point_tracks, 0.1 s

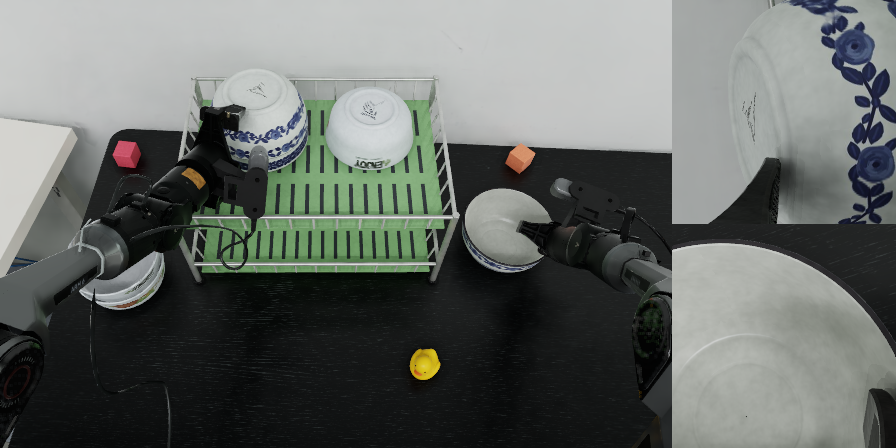R 355 27 924, 8 -3 100, 93 37 -6, 6. L -147 -119 807, 27 -52 81, -16 80 57, 91. Camera 859, 1 -52 -85
0: (575.5, 244.9, 0.804)
1: (542.7, 237.2, 0.925)
2: (557.6, 243.0, 0.923)
10: (195.1, 179.6, 0.711)
11: (232.7, 174.4, 0.839)
12: (236.9, 106.1, 0.775)

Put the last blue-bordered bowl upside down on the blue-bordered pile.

0: (587.3, 234.7, 0.766)
1: (553.6, 224.3, 0.885)
2: (565.2, 229.6, 0.884)
10: (196.6, 170.1, 0.706)
11: (232.1, 175.2, 0.837)
12: (239.6, 103.7, 0.782)
